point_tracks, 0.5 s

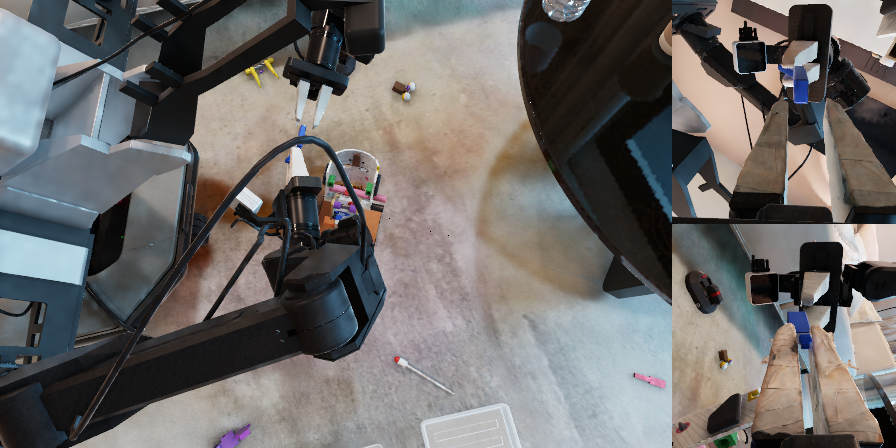R -68 -113 752, -12 -93 34, 33 -36 -87, 5. L -48 -184 774, -20 96 -18, 94 25 24, 24. Camera 987, 0 -33 -94
0: (301.5, 223.6, 0.712)
1: (292.9, 159.7, 0.764)
2: (296.7, 152.2, 0.741)
10: (322.8, 53.2, 0.796)
11: (320.3, 120.0, 0.779)
12: (295.5, 112.0, 0.768)

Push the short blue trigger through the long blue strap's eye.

0: (301.5, 223.5, 0.712)
1: (293.2, 158.9, 0.761)
2: (296.3, 152.9, 0.744)
10: (317.4, 67.5, 0.791)
11: (315.0, 135.0, 0.774)
12: (290.6, 127.6, 0.764)
